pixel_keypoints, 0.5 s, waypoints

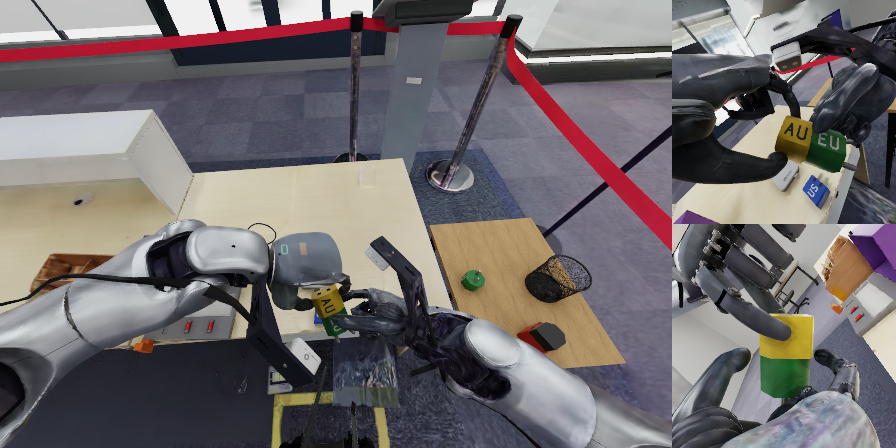R 1 149 419, -97 23 -7, -7 -1 100, 60, tips 73 74 133, 62 152 132, 38 110 68, 21 117 74, -1 120 70. L -17 122 414, 20 57 79, -92 40 -6, 44, tips 54 -92 137, 44 -153 138, 17 -116 74, -1 -125 83, -22 -128 77. Camera 638, -3 -58 -82

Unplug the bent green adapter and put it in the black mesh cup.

R570627503505662494501631506t500500500i500499500 L468562500475618501504599499t500500500m500500500
